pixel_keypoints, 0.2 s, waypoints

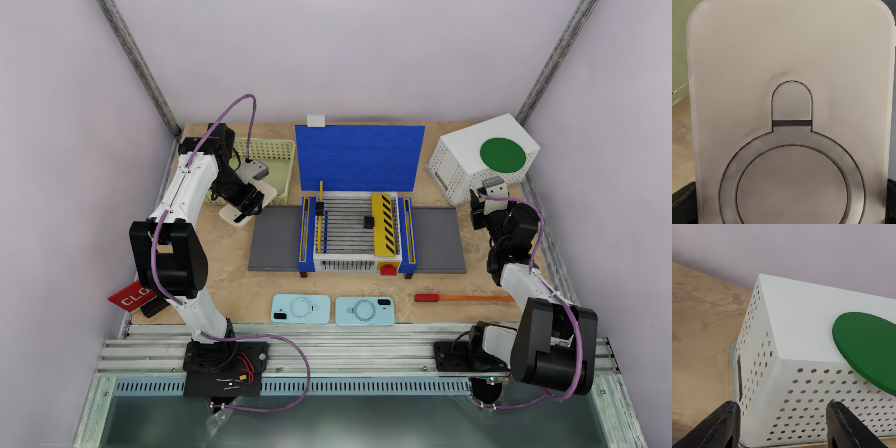R 367 -83 930, -10 -74 66, 94 -29 -19, 38. L -232 -54 959, 17 37 91, 80 49 -35, 75. Camera 949, -1 -50 -87

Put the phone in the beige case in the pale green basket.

R669505518640459519659444511 L388401533420441540393427524
